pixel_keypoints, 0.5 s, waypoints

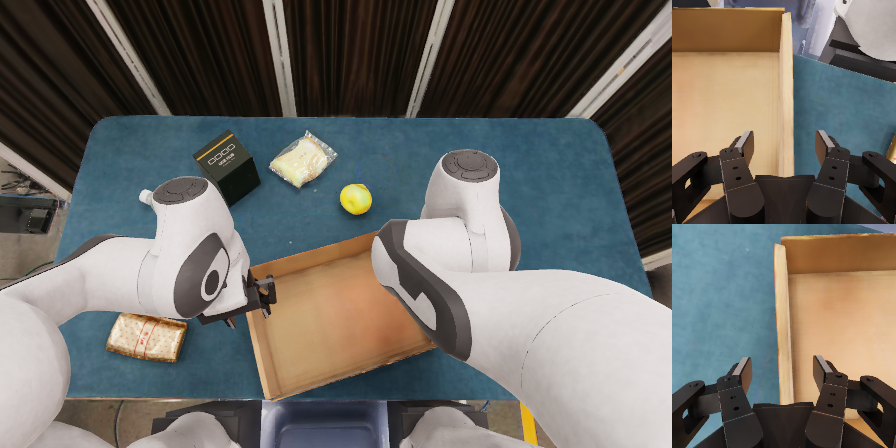R 186 101 767, 5 54 84, -96 27 -11, 55. L -166 174 736, 10 67 74, -96 27 -11, 55. Camera 885, 1 -36 -93

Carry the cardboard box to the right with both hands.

R601536516605573513576587514 L395585520397644518430629516
